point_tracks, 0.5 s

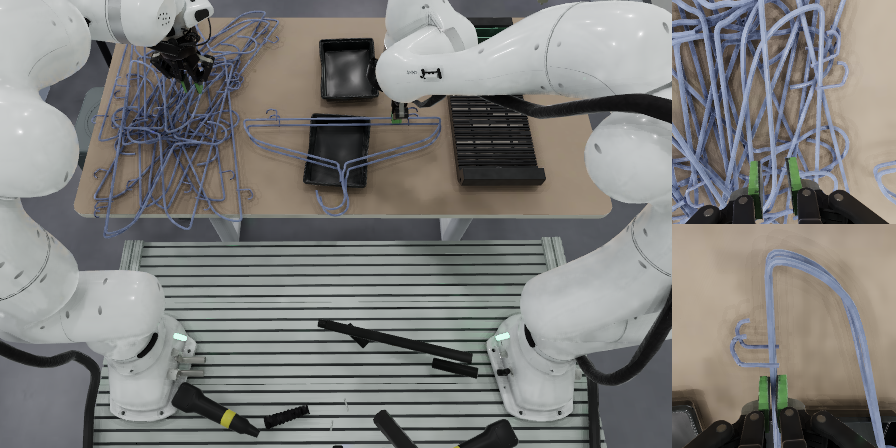R 138 -245 1080, 2 43 90, 0 90 -43, 4. L -324 -312 1073, 0 43 90, 99 10 -5, 20. Camera 945, 0 -42 -91
0: (402.0, 79.3, 0.971)
1: (396.3, 112.0, 1.085)
2: (396.9, 120.6, 1.075)
10: (176.4, 45.4, 0.965)
11: (201.4, 86.9, 1.072)
12: (184.0, 85.3, 1.074)

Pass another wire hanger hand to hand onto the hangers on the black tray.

0: (404.0, 85.4, 0.985)
1: (398.0, 117.5, 1.099)
2: (398.6, 124.7, 1.090)
10: (182.5, 59.9, 1.001)
11: (206.0, 98.3, 1.109)
12: (189.3, 96.8, 1.111)
